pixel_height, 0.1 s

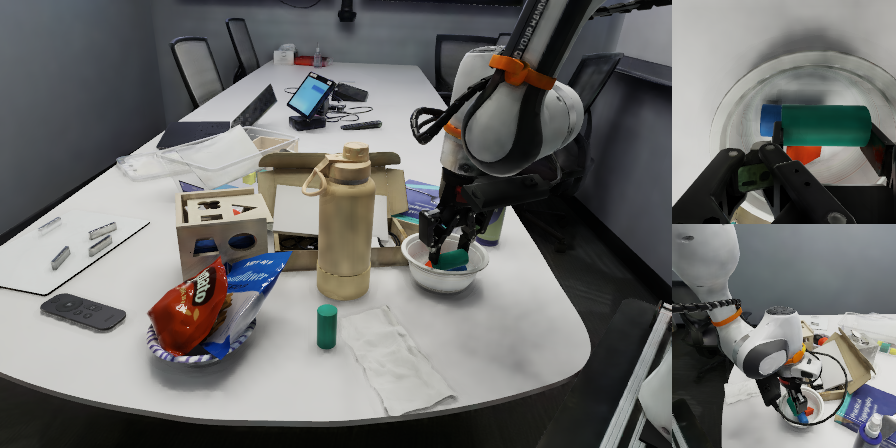R 212 392 698, -1 100 9, -91 2 -42, 60. Camera 457, 1 44 90, 100 -3 0

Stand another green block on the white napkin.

R436245107497495499460
